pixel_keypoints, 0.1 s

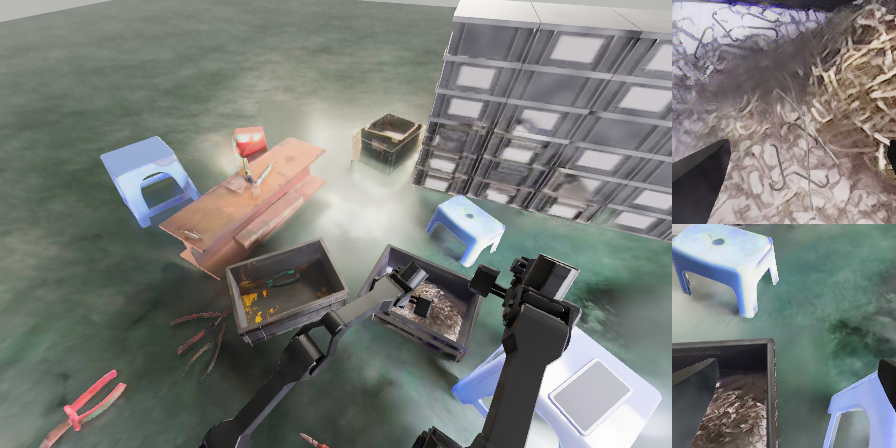R 404 146 641, 45 -5 89, 83 40 -39, 86. L 219 241 935, 33 26 91, 87 29 -40, 85. Camera 887, 0 -69 -72

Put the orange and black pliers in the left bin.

R686621500 L562607488584620487551599491
